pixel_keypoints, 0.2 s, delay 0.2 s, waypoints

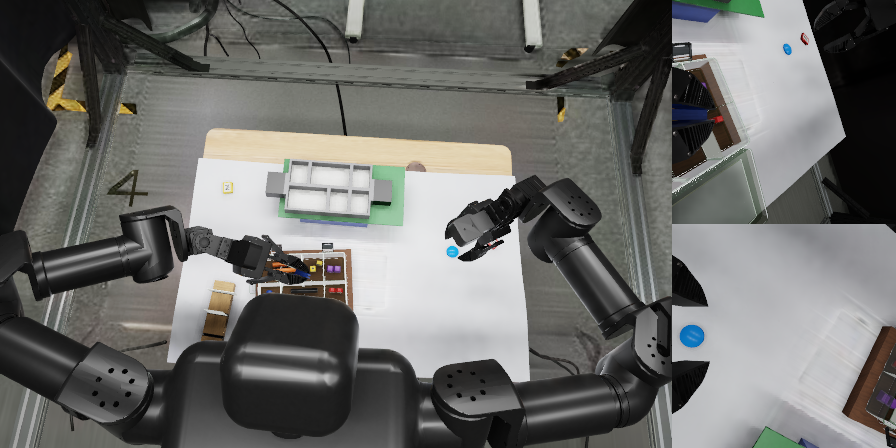R 269 47 1197, -31 42 85, -48 -84 24, 45. L -74 105 1146, 81 32 49, -31 94 -11, 8. Camera 1252, 1 -32 -95

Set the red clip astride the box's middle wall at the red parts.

R661498521649545527630507526 L397564503444586515446574516
